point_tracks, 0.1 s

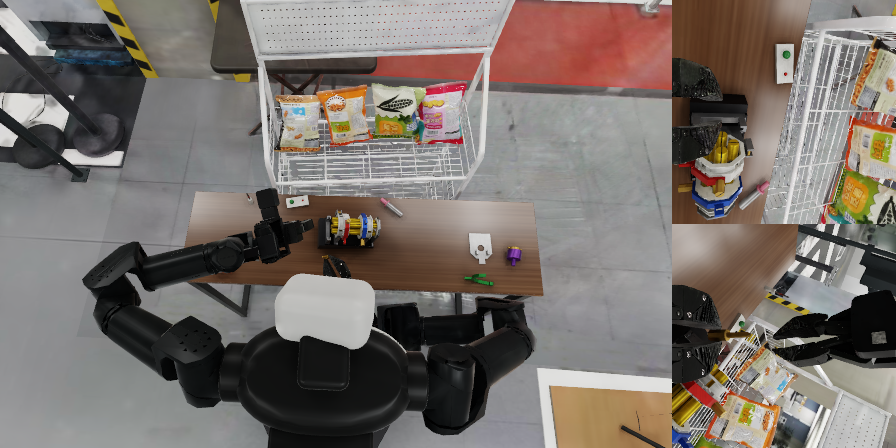R -20 107 1220, -47 -76 44, 76 -61 -24, 12. L -92 -3 1219, 30 -17 94, 94 -14 -32, 20. Camera 1327, -1 -35 -94
0: (348.8, 293.5, 1.167)
1: (325.2, 262.9, 1.224)
2: (333.2, 256.7, 1.216)
10: (288.8, 230.7, 1.106)
11: (311.4, 222.2, 1.212)
12: (299.2, 224.0, 1.225)

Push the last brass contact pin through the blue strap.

0: (354.2, 284.1, 1.151)
1: (328.9, 254.5, 1.206)
2: (333.3, 250.0, 1.199)
10: (288.8, 230.8, 1.106)
11: (311.5, 222.3, 1.212)
12: (299.2, 224.1, 1.225)
